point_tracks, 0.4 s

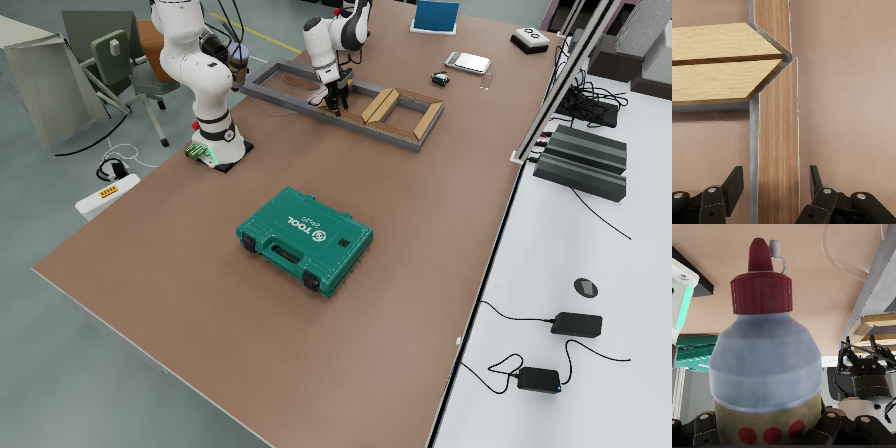R -368 -579 1263, 73 68 0, 60 -65 47, 67. L 25 -467 1343, 28 69 67, -52 69 -50, 60. Camera 869, -1 -59 -80
0: (218.3, 53.7, 1.263)
1: (232.5, 79.6, 1.242)
2: (249.2, 69.8, 1.283)
10: (333.7, 82.2, 1.263)
11: (337.0, 115.9, 1.323)
12: (346.9, 105.8, 1.363)

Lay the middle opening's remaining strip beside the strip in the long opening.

0: (218.3, 53.6, 1.263)
1: (236.2, 77.4, 1.251)
2: (245.7, 71.9, 1.274)
10: (334.3, 85.2, 1.270)
11: (340.1, 115.8, 1.341)
12: (344.7, 111.2, 1.360)
